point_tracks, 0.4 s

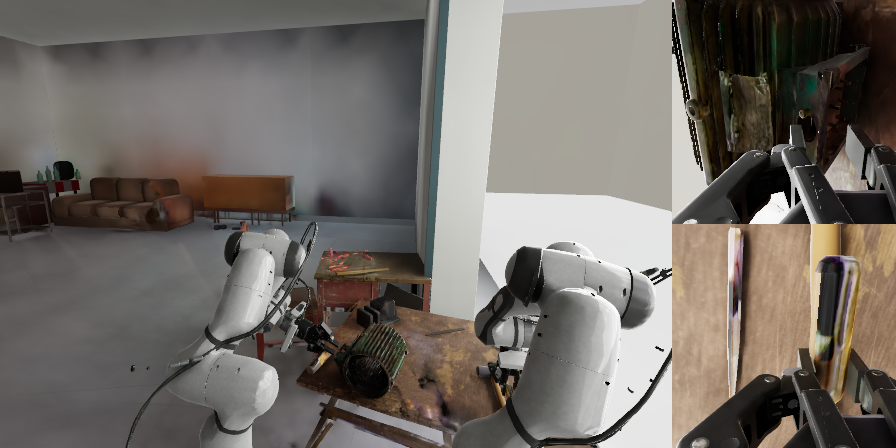R 545 526 1097, 3 97 24, -97 -3 24, 28. L -8 465 1309, 87 47 -17, -38 84 38, 37. Camera 840, 0 -98 -22
0: (512.4, 357.8, 1.069)
1: (517.4, 392.4, 1.092)
2: (500.7, 390.2, 1.103)
10: (306.8, 331.1, 1.329)
11: (331.1, 353.2, 1.320)
12: (336.9, 342.4, 1.298)

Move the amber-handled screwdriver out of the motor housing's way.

0: (536.6, 361.0, 1.037)
1: (535.4, 396.1, 1.063)
2: (528.1, 395.0, 1.068)
10: (311.8, 334.0, 1.324)
11: (336.6, 355.8, 1.315)
12: (342.4, 345.0, 1.293)
